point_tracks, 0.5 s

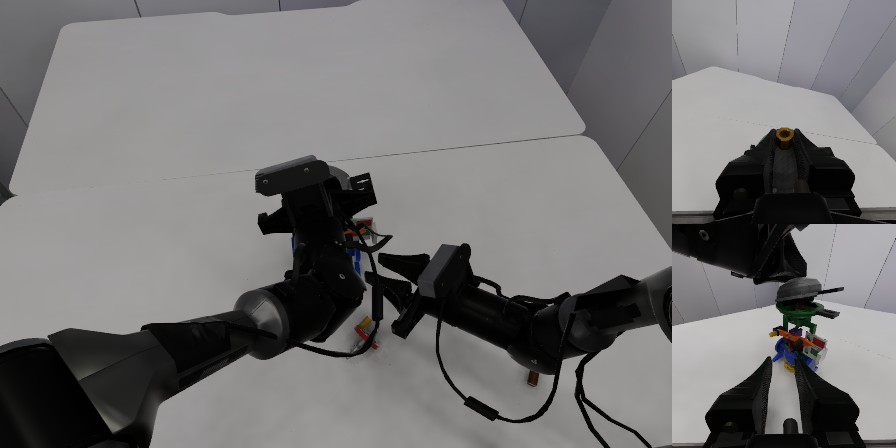R 61 63 655, -81 -32 49, 56 -66 50, 26. L -29 -62 626, -8 -61 79, 96 -26 -11, 20. Camera 688, 0 -60 -80
0: (461.2, 304.6, 0.597)
1: (371.3, 281.5, 0.644)
2: (388.4, 258.1, 0.667)
10: (318.7, 234.4, 0.532)
11: (328.5, 173.3, 0.624)
12: (299.8, 181.4, 0.628)

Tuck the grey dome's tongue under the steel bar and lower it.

0: (461.3, 304.5, 0.597)
1: (371.2, 281.7, 0.643)
2: (388.5, 257.8, 0.667)
10: (334.1, 237.0, 0.541)
11: (329.3, 180.3, 0.636)
12: (314.6, 182.3, 0.635)
